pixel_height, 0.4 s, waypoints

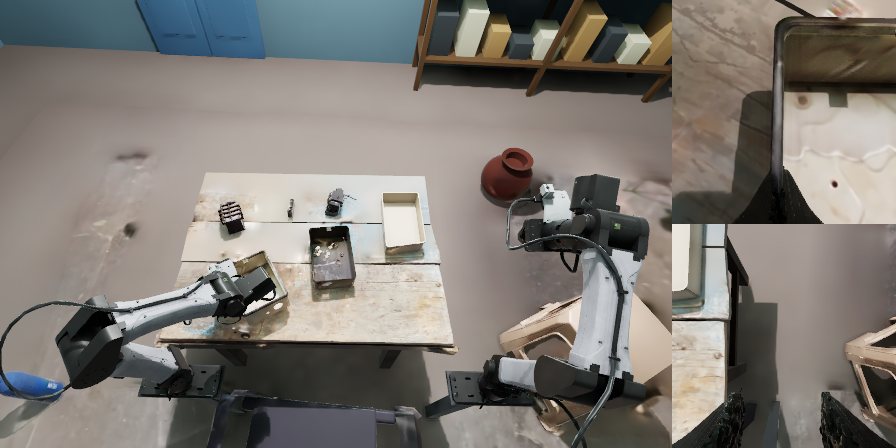R 436 679 405, -1 87 49, 100 2 -1, 39. L -291 921 373, -31 81 50, 87 3 49, 2. Camera 990, 0 84 54, 100 0 0

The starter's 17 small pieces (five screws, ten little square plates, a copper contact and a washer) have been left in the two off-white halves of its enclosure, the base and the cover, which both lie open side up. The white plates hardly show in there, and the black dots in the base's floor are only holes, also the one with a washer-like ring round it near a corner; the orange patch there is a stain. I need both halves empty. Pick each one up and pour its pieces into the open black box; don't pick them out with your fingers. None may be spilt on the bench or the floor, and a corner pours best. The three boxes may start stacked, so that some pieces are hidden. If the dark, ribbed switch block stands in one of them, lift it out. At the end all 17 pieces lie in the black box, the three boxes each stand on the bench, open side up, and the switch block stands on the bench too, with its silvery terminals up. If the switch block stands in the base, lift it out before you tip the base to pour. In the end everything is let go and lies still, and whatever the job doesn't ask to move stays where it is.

R530237311500500500501 L229288060520495510498
